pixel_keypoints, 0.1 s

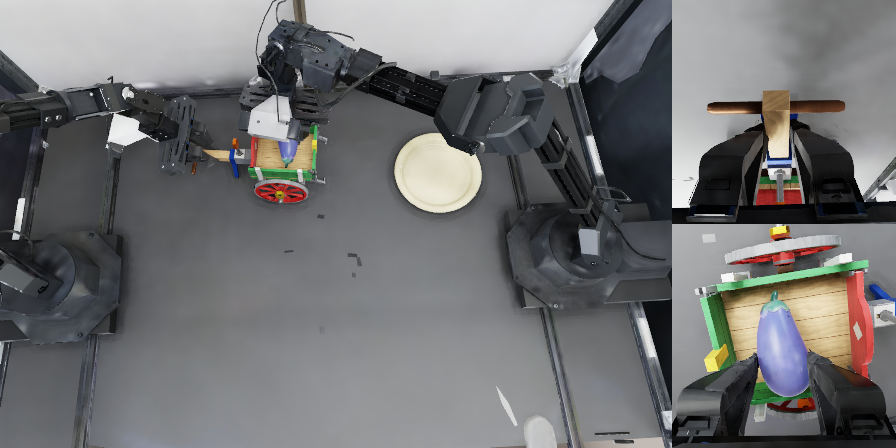R -90 -159 777, -8 49 87, -98 -18 1, 36. L -246 -137 835, 44 29 85, 4 -95 30, 15. Camera 810, -1 -31 -95

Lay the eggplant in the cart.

R451303515458377514447375513 L330353500378390497377404503
